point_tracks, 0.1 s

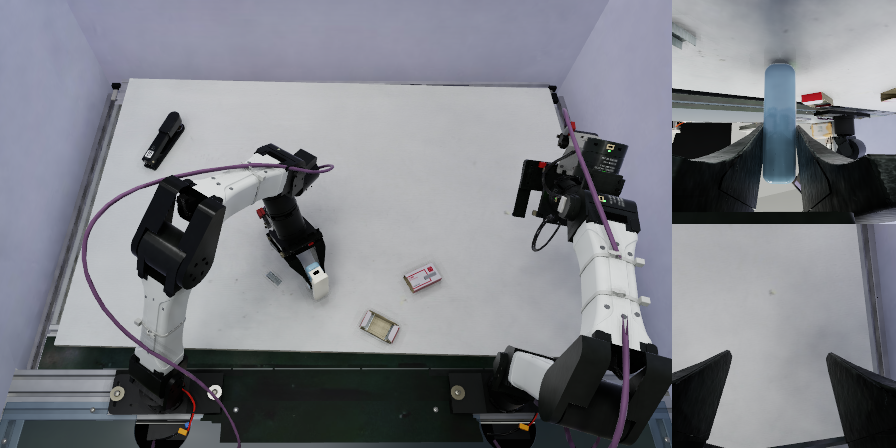R 388 -32 909, 12 -23 97, 98 17 -8, 94. L -44 99 960, 27 79 55, 86 -46 24, 28. Camera 948, 1 -49 -87
0: (567.4, 221.2, 0.793)
1: (514.2, 201.8, 0.914)
2: (577.0, 212.0, 0.905)
10: (293.7, 226.1, 0.894)
11: (324.0, 268.5, 0.966)
12: (302.5, 280.5, 0.954)

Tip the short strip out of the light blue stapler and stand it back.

0: (567.3, 221.3, 0.793)
1: (514.2, 201.8, 0.914)
2: (577.0, 212.0, 0.905)
10: (294.9, 228.5, 0.890)
11: (314.7, 272.3, 0.967)
12: (305.8, 277.0, 0.962)
